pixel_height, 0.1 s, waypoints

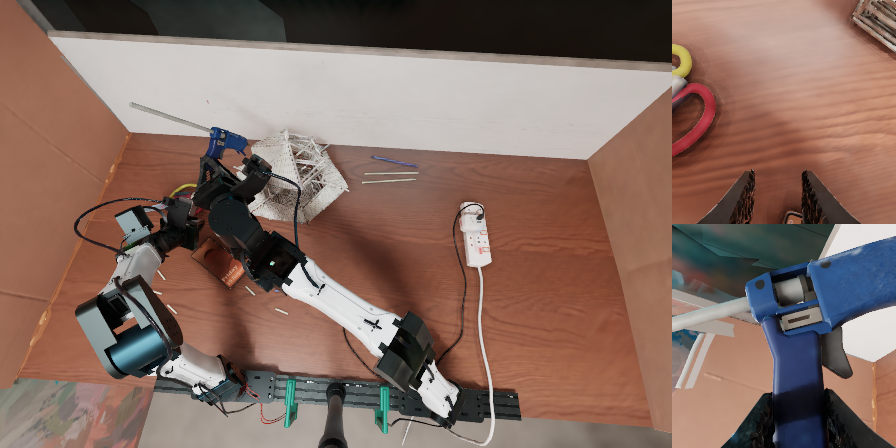R -235 503 343, -48 -4 88, 32 92 21, 23. L -387 824 366, 26 69 68, 94 -4 -33, 20. Camera 914, 0 92 40, 100 0 0

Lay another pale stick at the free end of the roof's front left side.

R210165411500501499477 L190233077496471501501
